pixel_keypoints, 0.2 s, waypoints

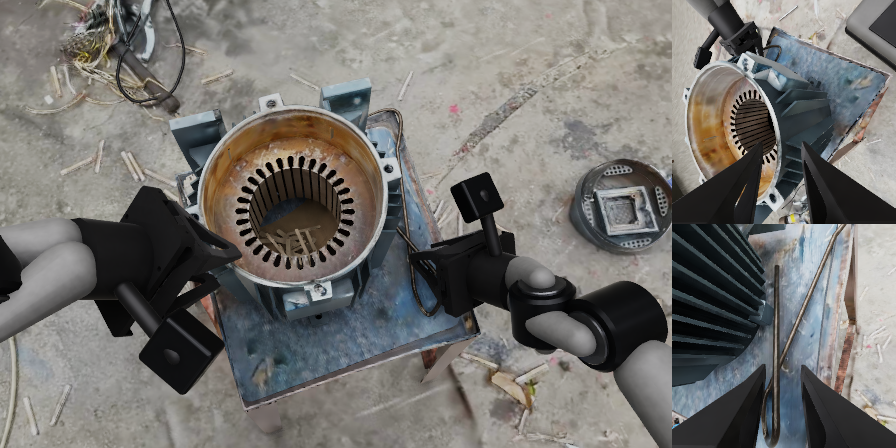R 111 39 700, -55 -17 82, 82 -31 49, 31. L -103 37 509, 57 10 82, -59 74 32, 34. Camera 713, 2 -28 -96

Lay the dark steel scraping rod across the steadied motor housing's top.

R664582509572556507599536505 L264551510369596510403524508
